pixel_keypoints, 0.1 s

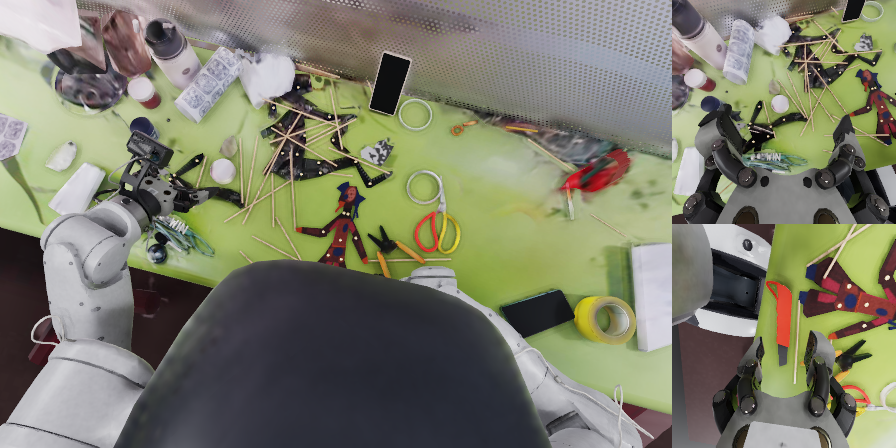R 61 169 875, -43 18 89, -2 -98 19, 59. L -291 -103 784, 37 -57 73, 88 48 -7, 121. Camera 960, 0 -19 -98

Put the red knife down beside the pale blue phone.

R557613514528638514527590512
